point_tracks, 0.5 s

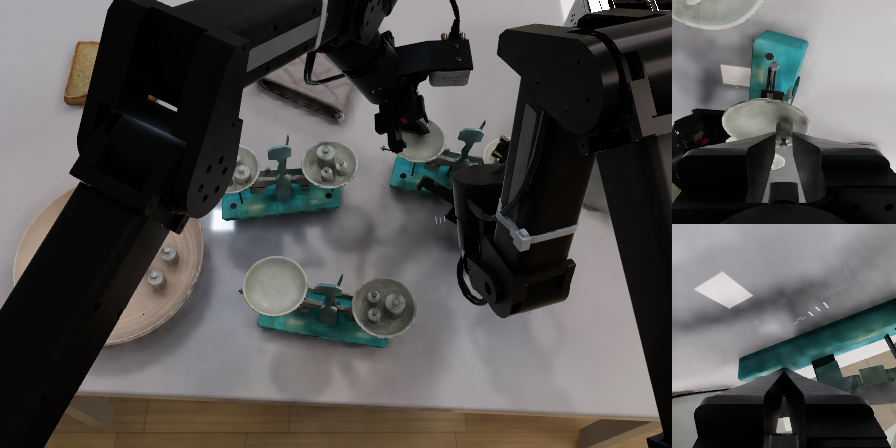R 186 -38 794, 15 -39 91, -86 -51 -8, 0. L 104 -123 747, 55 41 73, -1 -87 49, 14. Camera 711, 1 -47 -88
0: (485.2, 232.4, 0.685)
1: (485.1, 199.2, 0.794)
2: (472.2, 191.4, 0.793)
10: (370.3, 66.0, 0.660)
11: (419.3, 113.2, 0.755)
12: (421.5, 135.1, 0.739)

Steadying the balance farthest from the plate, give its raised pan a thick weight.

0: (485.8, 239.5, 0.687)
1: (485.2, 209.7, 0.799)
2: (472.2, 202.1, 0.798)
10: (368.9, 65.8, 0.658)
11: (418.1, 107.8, 0.757)
12: (421.1, 139.6, 0.734)
